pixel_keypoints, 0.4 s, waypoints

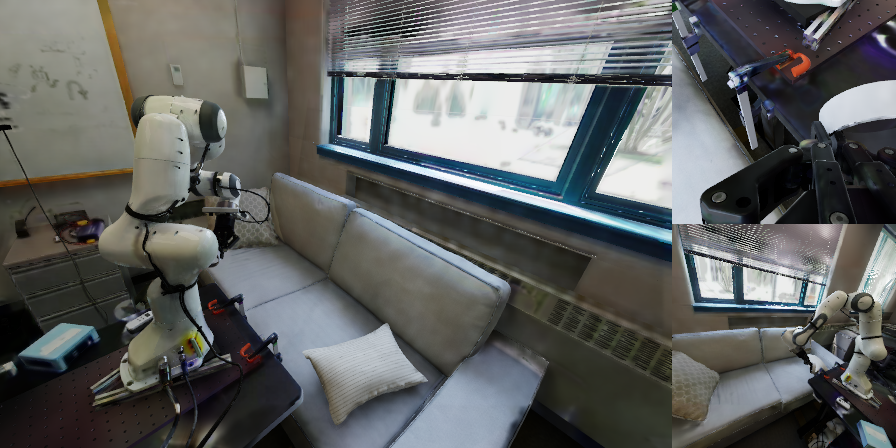R -453 124 1045, 2 93 -38, -100 -1 -7, 7. Camera 1043, 5 -90 -44

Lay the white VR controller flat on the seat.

R414507523414548526411549533
